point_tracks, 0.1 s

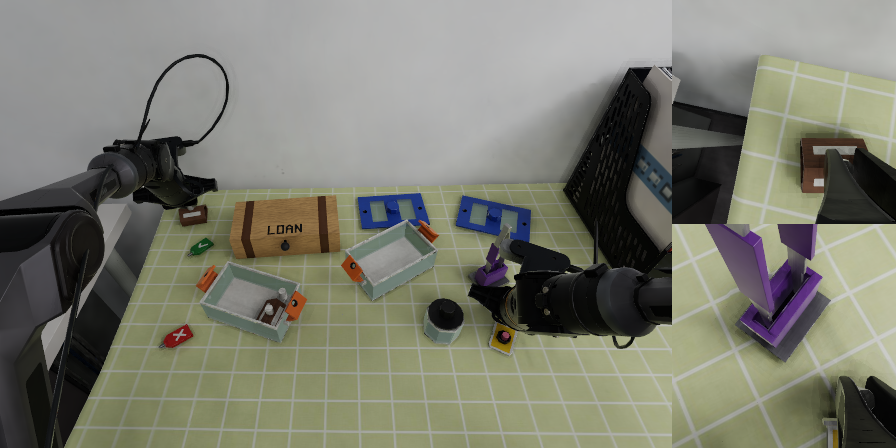R 282 139 605, 27 26 93, 88 33 -35, 11. L -297 -46 759, -7 22 97, 98 -17 11, 11. Camera 567, -3 -67 -74
0: (527.9, 307.2, 0.493)
1: (502.7, 307.1, 0.610)
2: (523.0, 315.0, 0.599)
10: (166.3, 181.5, 0.642)
11: (195.9, 199.8, 0.761)
12: (180.1, 202.3, 0.757)

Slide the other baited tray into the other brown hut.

0: (537.5, 292.7, 0.464)
1: (512.5, 296.7, 0.579)
2: (526.4, 301.7, 0.572)
10: (159.9, 166.7, 0.614)
11: (188.7, 189.1, 0.732)
12: (178.1, 190.7, 0.730)
